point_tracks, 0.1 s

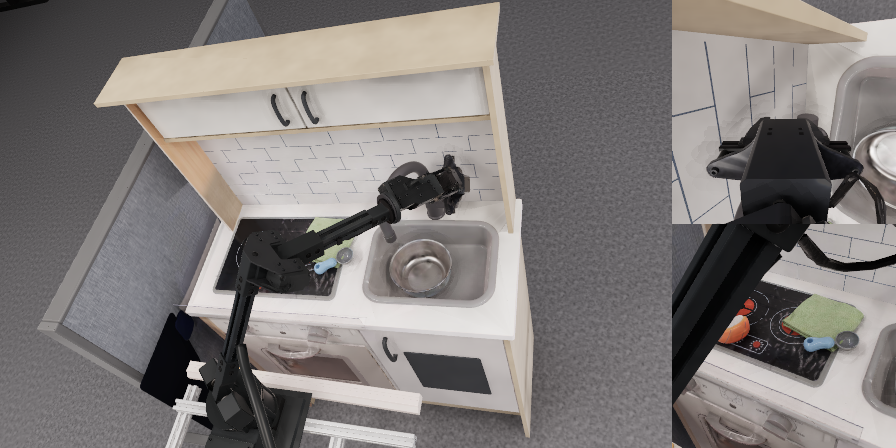R 213 -72 1006, 40 -8 91, 3 100 7, 27. Camera 896, -32 -56 -76
0: (438.9, 185.0, 0.896)
1: (454.5, 170.9, 1.004)
2: (454.8, 197.3, 1.007)

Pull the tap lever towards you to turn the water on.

0: (438.1, 183.8, 0.901)
1: (453.1, 170.7, 1.009)
2: (453.7, 196.3, 1.012)
